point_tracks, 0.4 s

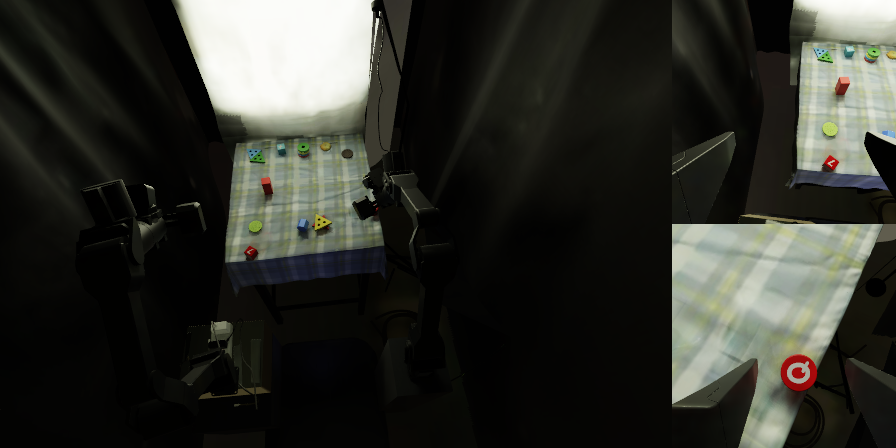R 124 -70 1073, -24 11 96, 85 -46 26, 58. L -360 -17 711, -13 -30 95, 98 -16 8, 86. Camera 933, -3 -54 -84
0: (389.7, 195.0, 0.958)
1: (364.7, 207.5, 1.063)
2: (384.6, 196.9, 1.084)
10: (142.2, 234.5, 0.598)
11: (191.4, 212.1, 0.716)
12: (140.1, 220.0, 0.707)

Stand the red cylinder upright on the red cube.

0: (387.6, 201.9, 0.983)
1: (364.6, 213.0, 1.090)
2: (382.5, 203.3, 1.108)
10: (142.2, 234.3, 0.598)
11: (191.4, 212.1, 0.716)
12: (140.1, 220.0, 0.707)
